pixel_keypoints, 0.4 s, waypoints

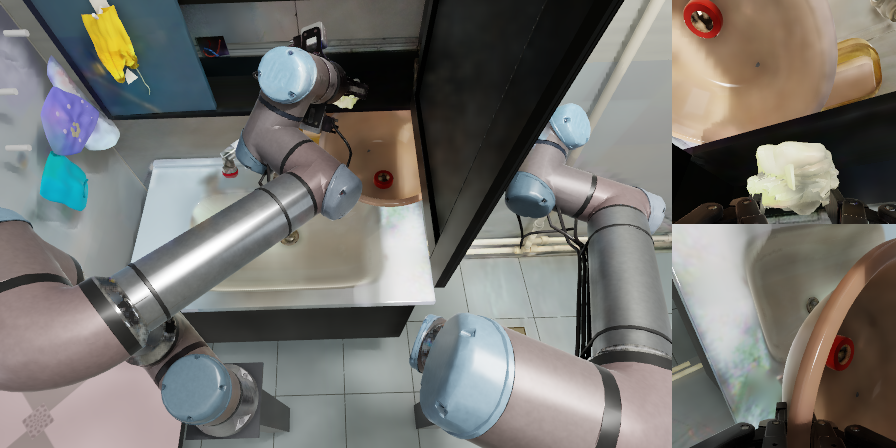R 238 -129 932, -49 10 87, -79 -48 -39, 16. L 21 -293 848, 31 -27 91, -92 -33 21, 50. Camera 1008, -2 -48 -88

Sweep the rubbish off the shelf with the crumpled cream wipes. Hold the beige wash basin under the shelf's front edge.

R643397500605420497599413503 L451283559444290547457286567
